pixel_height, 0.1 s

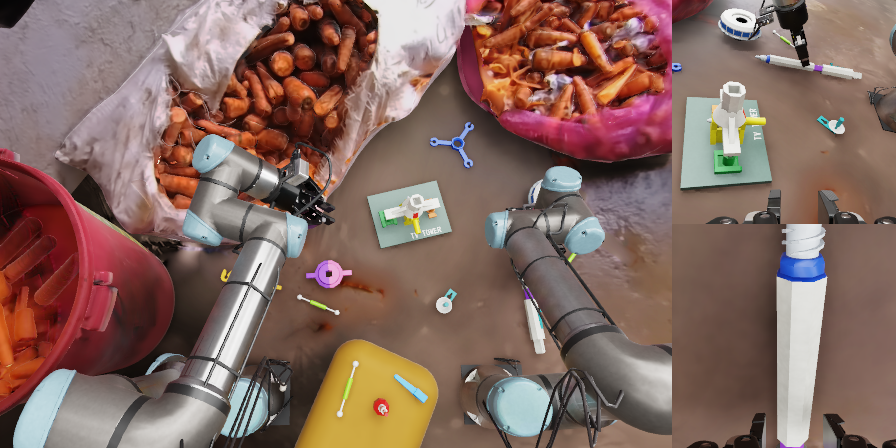R 504 1224 168, 5 84 -54, 100 0 10, 42. L -16 1023 272, 70 69 -20, 1 -28 -96, 28. Camera 1265, 0 97 24, 100 0 0

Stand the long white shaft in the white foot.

R527280017499501499501 L328214242500500500499
